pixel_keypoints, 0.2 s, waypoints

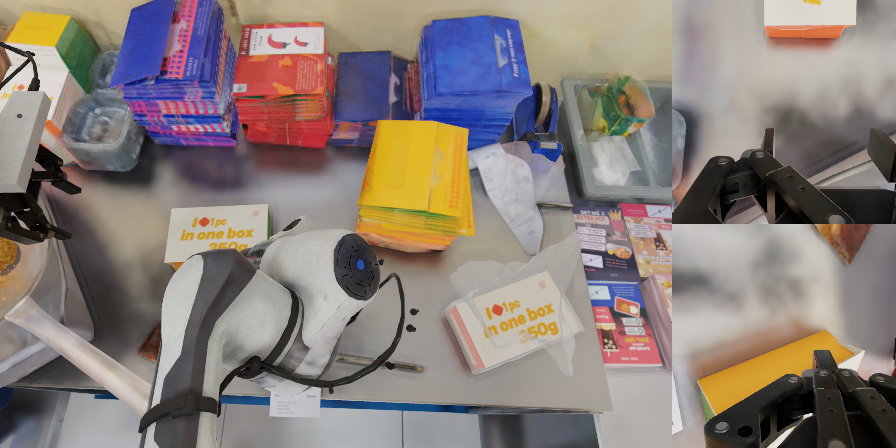R -189 86 696, -61 13 78, -79 -15 -60, 0. L -408 -17 660, 26 38 89, 6 91 -41, 72. Camera 753, 1 -41 -91

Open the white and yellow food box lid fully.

R403572526380573527368573527 L163427503231523504243446501
